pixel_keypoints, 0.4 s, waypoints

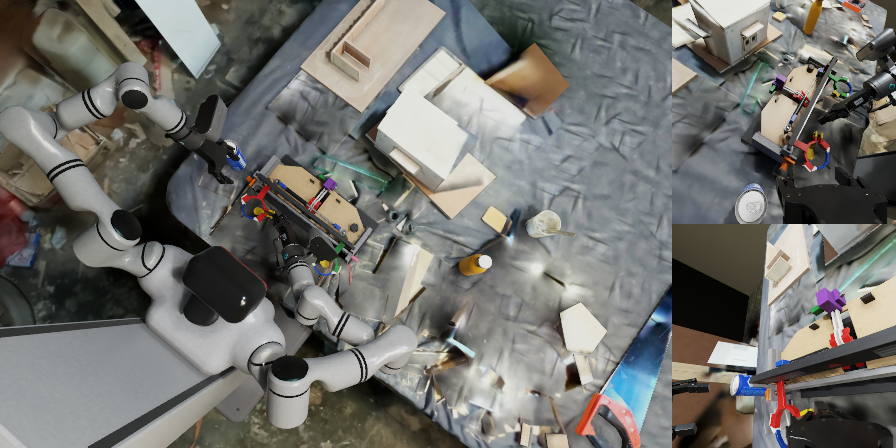R -149 -16 1239, -28 -64 72, 50 54 68, 0. L -268 -142 1139, 39 39 84, -15 92 -36, 63. Camera 1321, 0 -17 -98

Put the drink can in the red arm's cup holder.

R455535500444488500449494500 L379361529387414545403371534
